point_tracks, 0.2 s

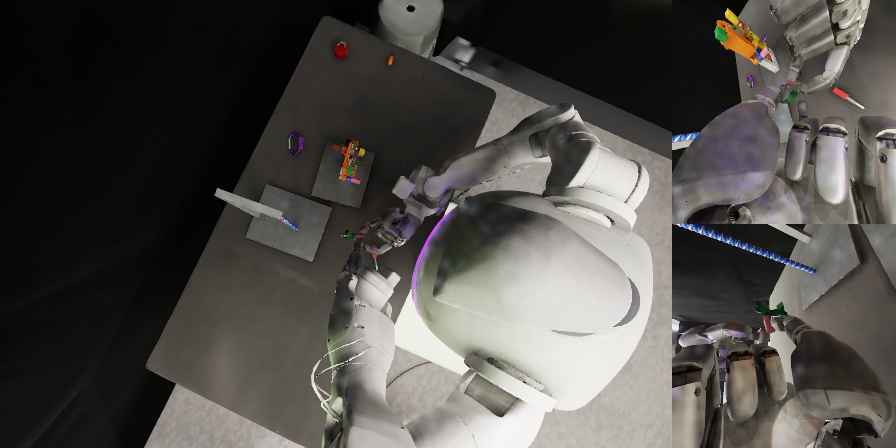R 66 33 937, -99 14 4, -9 -80 60, 11, tips -47 -78 195, -45 -94 194, -29 -70 100, -9 -76 95, 8 -85 85. L 58 62 915, 30 -71 64, -8 64 76, 22, tips -45 81 193, -42 110 192, -23 78 97, -4 79 90, 17 85 83. Camera 1089, 0 -9 -100
0: (408.8, 230.2, 0.932)
1: (362.8, 241.7, 0.927)
2: (361.2, 231.9, 0.946)
3: (-0.047, -0.078, 0.195)
4: (-0.045, -0.094, 0.194)
5: (-0.029, -0.070, 0.100)
6: (-0.009, -0.076, 0.095)
7: (0.008, -0.085, 0.085)
10: (345.8, 288.4, 0.839)
11: (358.3, 253.8, 0.931)
12: (360.5, 243.7, 0.899)
13: (-0.045, 0.081, 0.193)
14: (-0.042, 0.110, 0.192)
15: (-0.023, 0.078, 0.097)
16: (-0.004, 0.079, 0.090)
17: (0.017, 0.085, 0.083)

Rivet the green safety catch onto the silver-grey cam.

0: (408.9, 230.2, 0.931)
1: (362.5, 240.1, 0.930)
2: (361.5, 233.7, 0.942)
10: (345.9, 289.3, 0.838)
11: (358.4, 254.8, 0.931)
12: (360.7, 244.2, 0.897)
13: (-0.044, 0.082, 0.193)
14: (-0.042, 0.109, 0.192)
